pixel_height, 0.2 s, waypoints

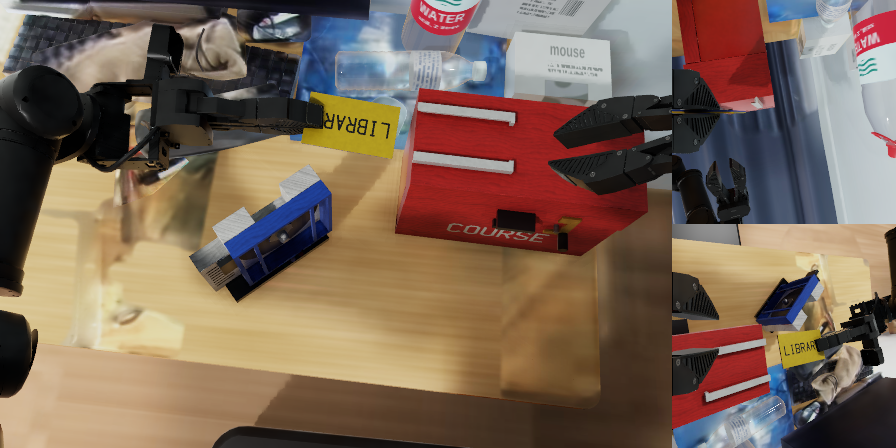R 225 513 253, -62 76 18, 28 0 96, 28. L -28 615 348, 100 3 -3, 2 -98 -17, 3. Camera 835, 0 94 33, 100 0 0

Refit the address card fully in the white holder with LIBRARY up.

R569153321500500500501 L324123202481496497497
